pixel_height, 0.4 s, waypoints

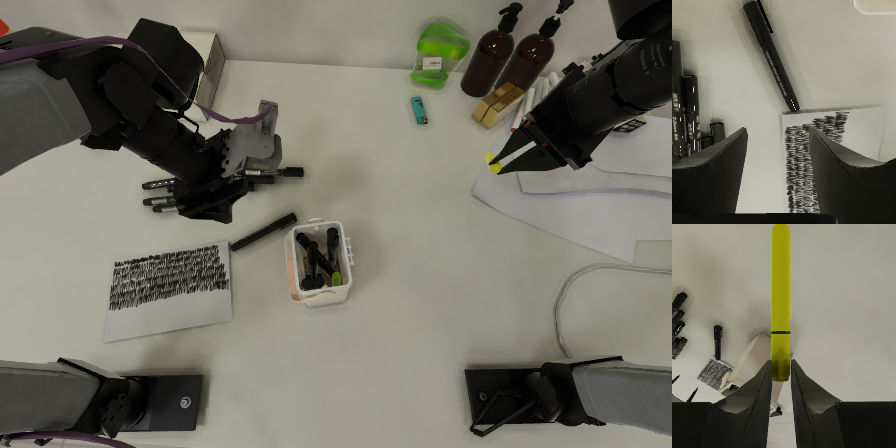R 223 347 241, -15 95 26, 68 29 -67, 13. L -164 437 222, 44 90 -1, 14 -8 -99, 46. Camera 564, 0 92 39, 100 -1 0

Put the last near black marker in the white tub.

R426182266460525537487 L213191103500503547500
